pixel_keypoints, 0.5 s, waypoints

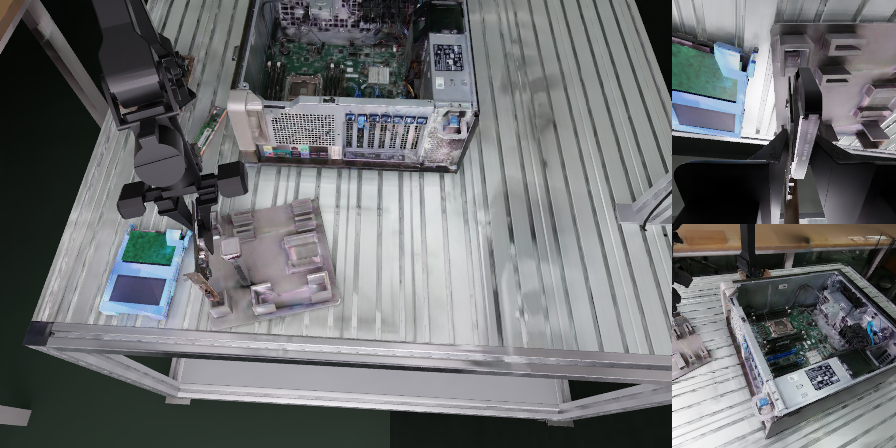R -215 3 725, 13 75 64, 98 -21 4, 13. Camera 749, 0 -46 -89

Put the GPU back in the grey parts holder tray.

R341415512361508512373505511
